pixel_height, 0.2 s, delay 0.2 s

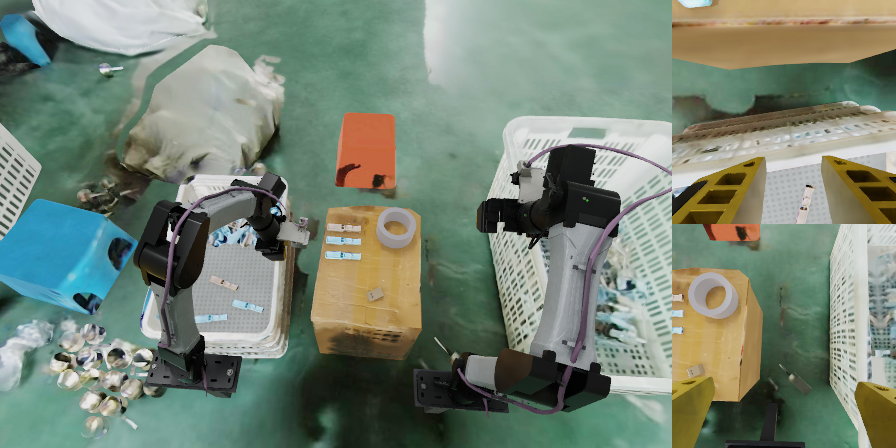R 360 642 404, 3 89 46, 100 1 -7, 94. L -132 917 484, 29 95 -7, -13 -3 -99, 36. Camera 1252, 1 85 53, 100 -1 0

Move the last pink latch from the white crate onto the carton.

R511222610 L264253321504509508506
